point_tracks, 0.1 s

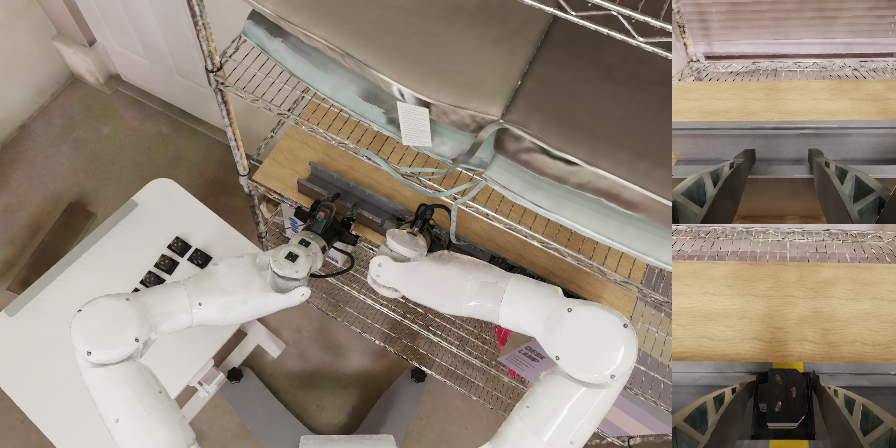R 183 9 1064, 33 -26 91, 87 45 -19, 47. L 20 -43 1091, 44 -56 70, 88 44 -19, 44. Camera 1206, 2 -43 -90
0: (409.2, 244.7, 0.955)
1: (406.5, 221.4, 1.071)
2: (434.2, 235.3, 1.058)
10: (319.9, 235.7, 1.007)
11: (357.5, 211.0, 1.085)
12: (332.2, 198.5, 1.098)

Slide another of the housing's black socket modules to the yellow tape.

0: (407.1, 248.6, 0.942)
1: (404.2, 224.5, 1.057)
2: (432.7, 238.7, 1.044)
10: (319.8, 235.5, 1.006)
11: (356.8, 211.9, 1.087)
12: (331.5, 199.5, 1.099)
